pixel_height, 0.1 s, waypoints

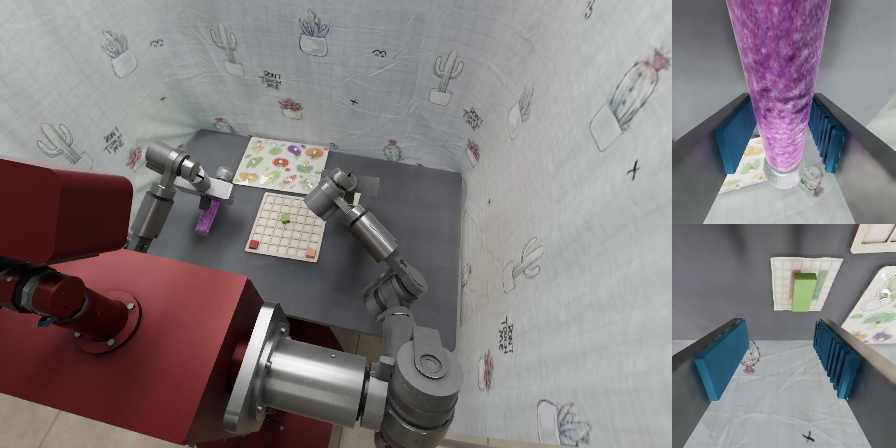R 52 793 597, 13 82 56, -97 1 22, 49. L -376 848 592, -18 91 38, -95 -26 16, 37. Camera 910, 0 86 50, 100 0 0

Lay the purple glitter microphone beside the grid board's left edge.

R354185118500501500501 L220200058501499500490
